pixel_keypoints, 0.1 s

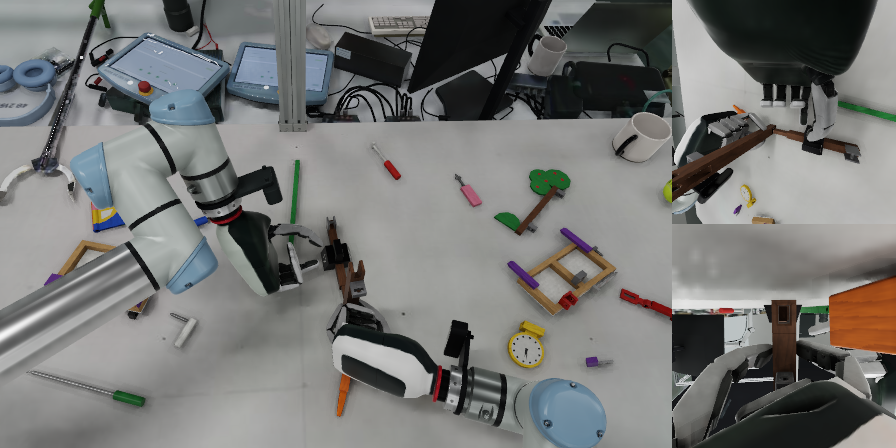R 26 150 798, -20 -66 72, -98 14 -14, 22, tips 25 110 202, 29 145 204, 11 102 144, -14 105 142, -31 108 141. L -36 55 839, 87 3 48, -20 93 31, 29, tips -29 99 211, -32 142 212, -15 98 148, 10 103 143, 26 109 141. Camera 804, 4 -52 -85

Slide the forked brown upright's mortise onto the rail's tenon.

R530705502520618500509620504t500499501i500500500 L422543500479562501484522499t500501500i500499500r500500500
